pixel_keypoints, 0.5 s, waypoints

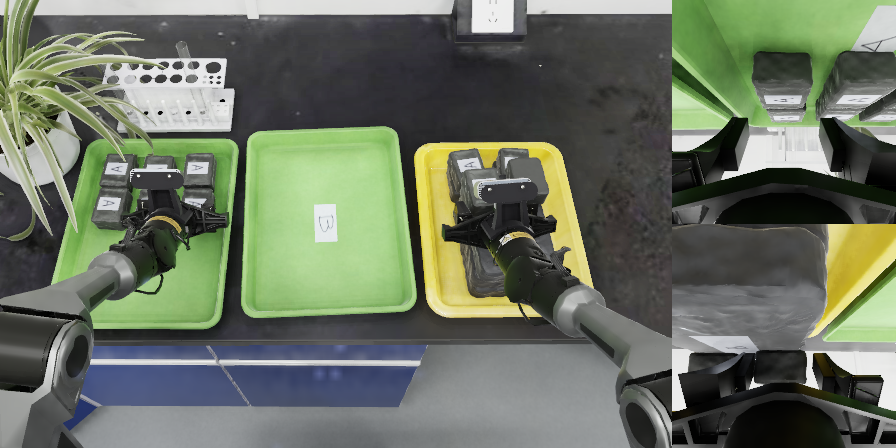R 232 -25 892, -7 -45 89, -100 8 -4, 61. L -248 -30 951, 1 -34 94, -100 -1 1, 62. Camera 896, -1 -48 -88

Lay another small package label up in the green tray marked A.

R674523497658466496639469498 L331511500329473500376473500
